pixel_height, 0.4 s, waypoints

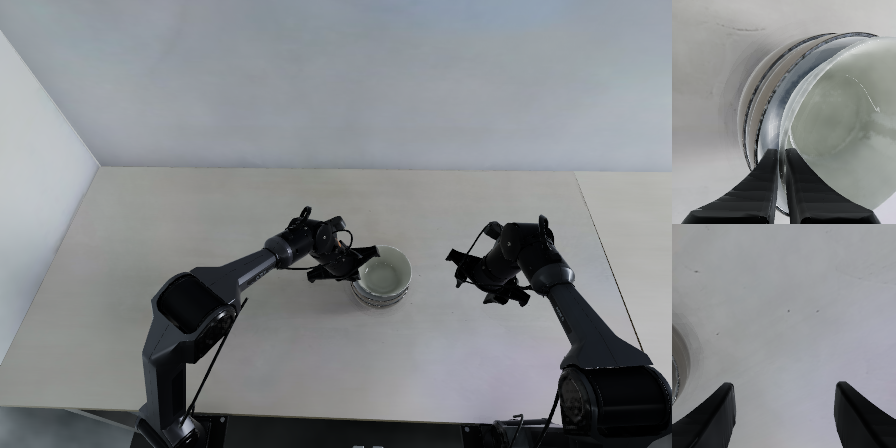R 275 769 354, -9 99 7, 82 12 -56, 55. L 33 822 417, 41 91 8, 89 -42 16, 4. Camera 936, -1 83 56, 100 1 0

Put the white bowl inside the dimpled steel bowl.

R474290166500500500501 L355275113499499500522
